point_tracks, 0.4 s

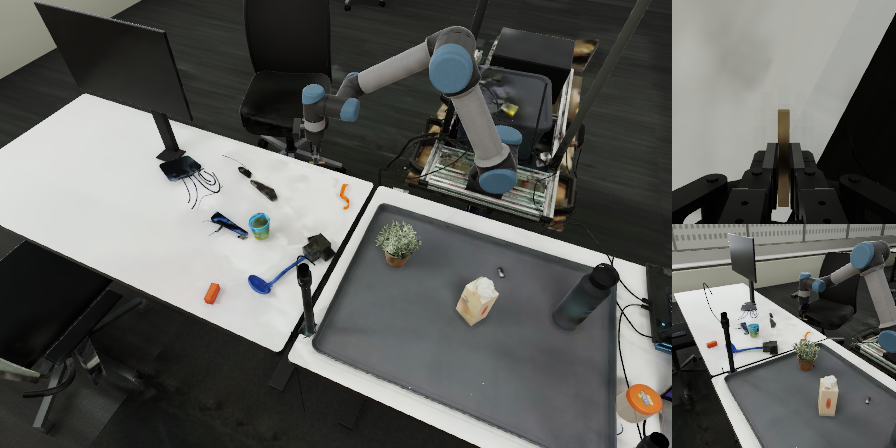R -77 -255 1614, 0 65 76, 1 -76 65, 7. Camera 1138, 0 -64 -77
0: (315.1, 133.5, 1.523)
1: (316.1, 160.9, 1.605)
2: (316.4, 156.4, 1.623)

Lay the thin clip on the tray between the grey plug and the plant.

0: (314.8, 132.2, 1.518)
1: (315.7, 159.1, 1.603)
2: (315.9, 155.7, 1.616)
